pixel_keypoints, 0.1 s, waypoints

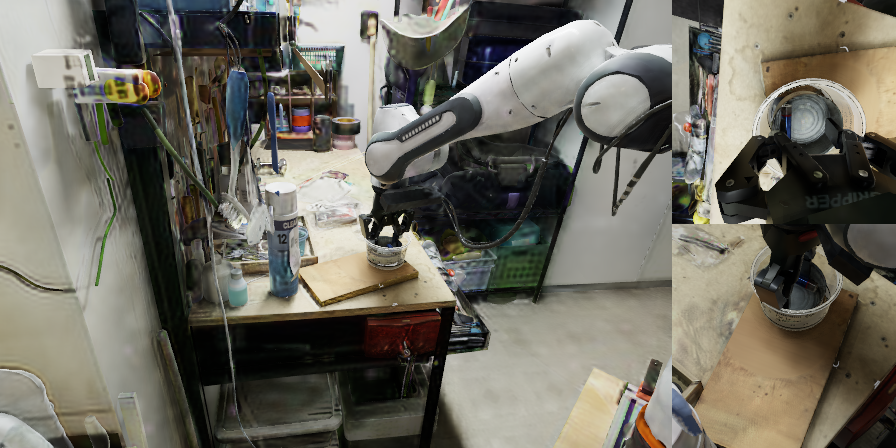R 122 56 1019, -1 89 45, -93 15 -33, 55. Camera 561, 1 -90 -44

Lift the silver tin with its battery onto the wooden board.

R553459494563521495534529492
